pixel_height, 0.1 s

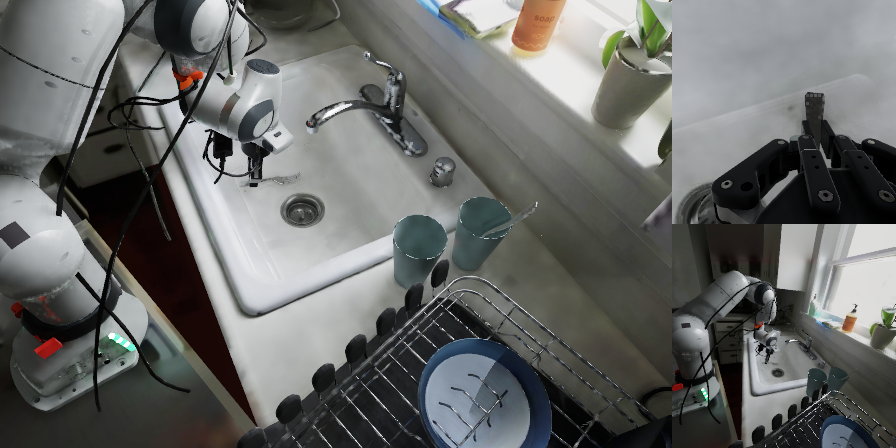R -217 917 789, -20 98 -6, -15 3 99, 15. Camera 932, 0 82 58, 100 0 0

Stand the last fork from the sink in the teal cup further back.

R254174041500500500486
